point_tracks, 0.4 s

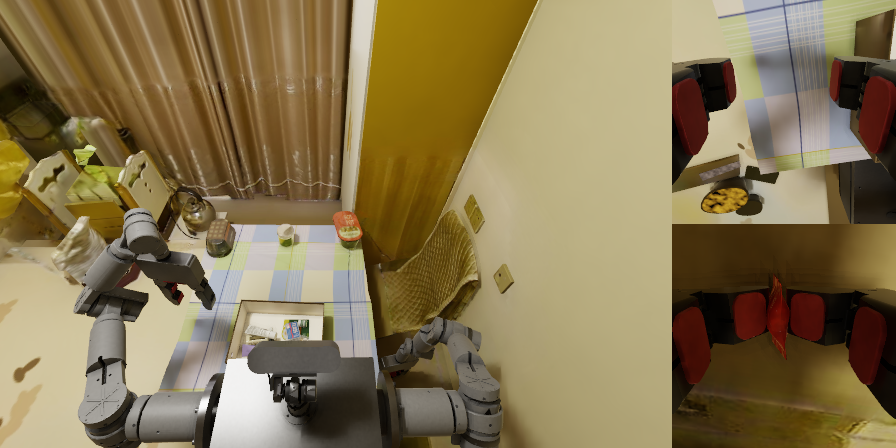R 275 792 1547, -3 66 75, 98 -14 16, 2. L -523 286 1097, -3 67 75, 98 15 -10, 106. Camera 1695, 3 -66 -75
0: (392.8, 369.3, 1.457)
1: (386.7, 376.4, 1.546)
2: (390.7, 375.4, 1.549)
10: (183.1, 284.6, 1.007)
11: (210.6, 304.4, 1.091)
12: (178.7, 298.3, 1.103)

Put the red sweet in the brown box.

0: (396.1, 364.5, 1.414)
1: (389.1, 369.8, 1.509)
2: (392.8, 369.0, 1.512)
10: (183.1, 284.7, 1.008)
11: (210.7, 304.5, 1.091)
12: (178.7, 298.4, 1.103)
